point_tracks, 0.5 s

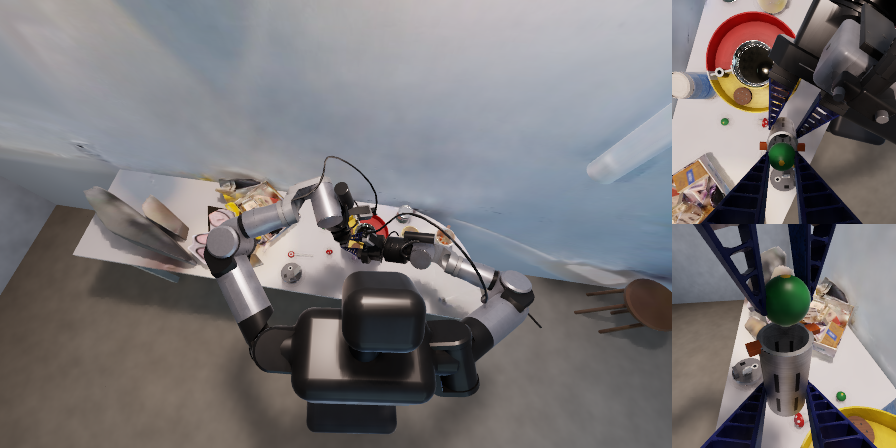R 32 70 1058, -92 -11 37, 26 -89 38, 35. L 29 35 979, 26 33 91, 24 89 -39, 24. Camera 1270, -1 -40 -92
0: (376.4, 247.5, 1.013)
1: (342.9, 249.8, 1.047)
2: (346.5, 236.2, 1.068)
10: (335.5, 222.8, 0.870)
11: (346.2, 240.2, 0.971)
12: (343.0, 228.6, 0.988)

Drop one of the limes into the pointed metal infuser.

0: (376.4, 247.5, 1.013)
1: (344.1, 245.4, 1.054)
2: (345.4, 240.5, 1.062)
10: (335.2, 224.6, 0.881)
11: (346.7, 244.7, 0.977)
12: (341.8, 227.4, 1.003)
